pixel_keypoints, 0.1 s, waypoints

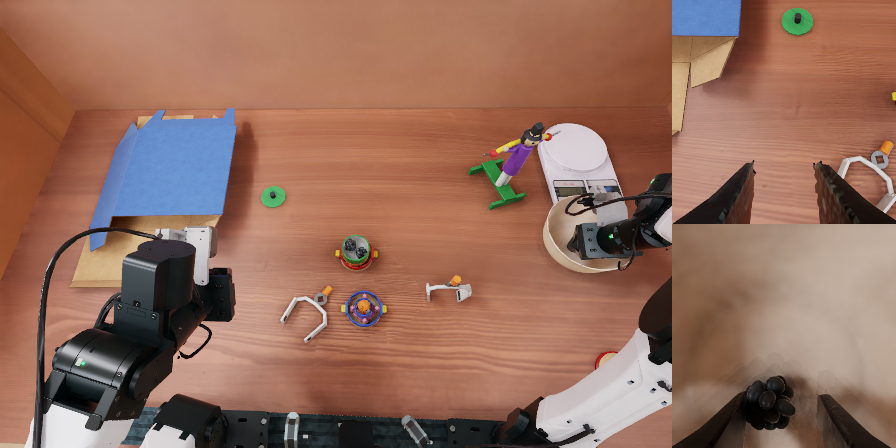R 512 45 762, 3 19 98, 100 -3 -3, 38. L -187 80 576, 5 -23 97, 100 1 -5, 33. Camera 752, -4 -44 -90

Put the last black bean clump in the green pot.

R782516504728531503754530503 L347628500400576501365576501
